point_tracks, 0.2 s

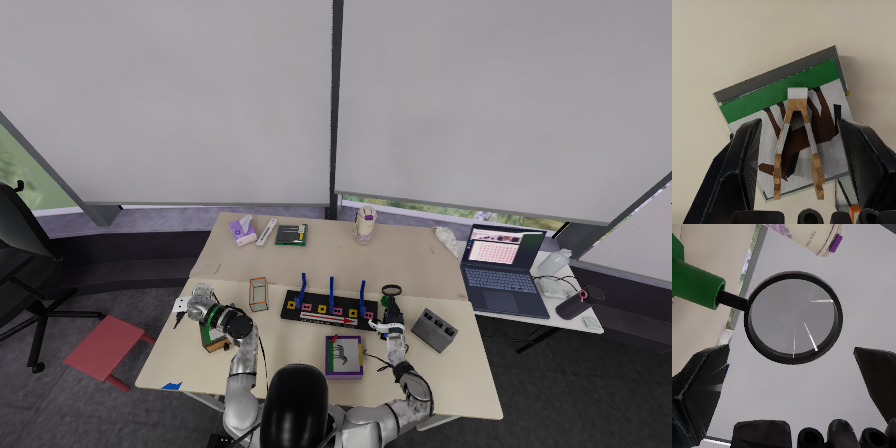R 214 285 986, 9 -73 68, -35 -66 -66, 80. L -439 316 896, -29 66 69, -10 -74 67, 48. Camera 1019, 3 -67 -74
0: (395.6, 333.1, 0.904)
1: (396.1, 306.7, 1.019)
2: (390.6, 294.1, 0.952)
10: (204.7, 300.8, 0.814)
11: (208.6, 307.8, 0.919)
12: (204.1, 327.3, 0.874)

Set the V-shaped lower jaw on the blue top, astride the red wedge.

0: (393.1, 337.4, 0.891)
1: (391.9, 309.5, 1.007)
2: (386.9, 297.6, 0.936)
10: (205.1, 303.3, 0.826)
11: (208.8, 310.0, 0.931)
12: (204.4, 329.2, 0.885)
